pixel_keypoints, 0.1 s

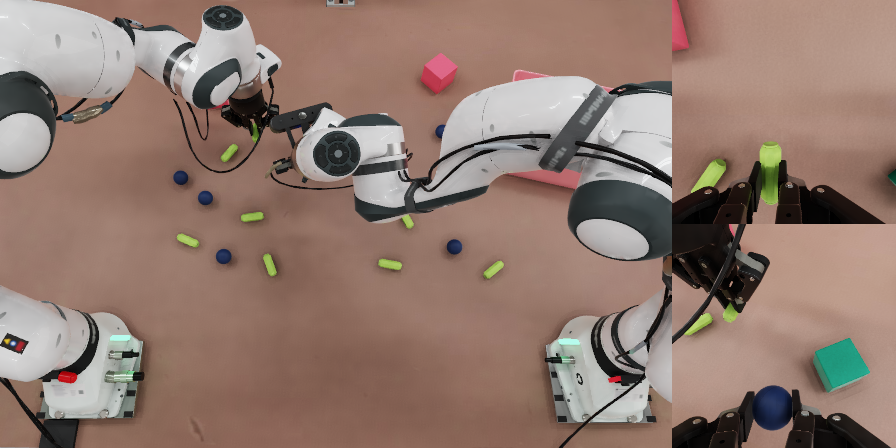R -81 -145 1038, -23 -12 97, 93 -32 18, 35. L -195 -228 1129, 0 36 93, 100 -1 0, 17. Camera 1032, 0 -36 -93

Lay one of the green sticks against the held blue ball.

R454402528444403528452398521 L412316500424360500417360500
